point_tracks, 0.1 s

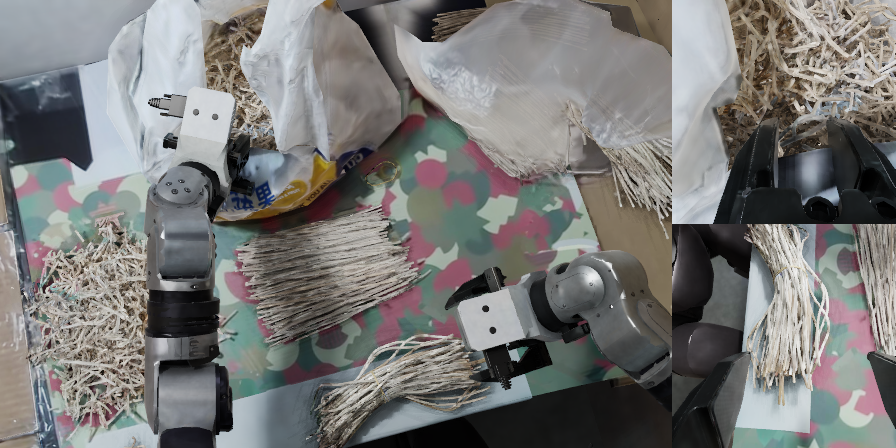R 131 115 884, -56 38 74, -29 -92 25, 69. L -115 -96 957, 22 -50 84, 96 28 -8, 26. Camera 989, 0 -26 -97
0: (555.6, 301.7, 0.795)
1: (481.0, 382.0, 0.873)
2: (451.9, 297.2, 0.895)
10: (191.2, 187.3, 0.857)
11: (250.5, 141.3, 0.955)
12: (210.2, 129.9, 0.959)

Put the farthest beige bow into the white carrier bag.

0: (555.6, 301.8, 0.796)
1: (481.0, 382.1, 0.873)
2: (451.8, 297.4, 0.895)
10: (191.2, 187.3, 0.857)
11: (250.5, 141.4, 0.955)
12: (210.2, 130.0, 0.959)
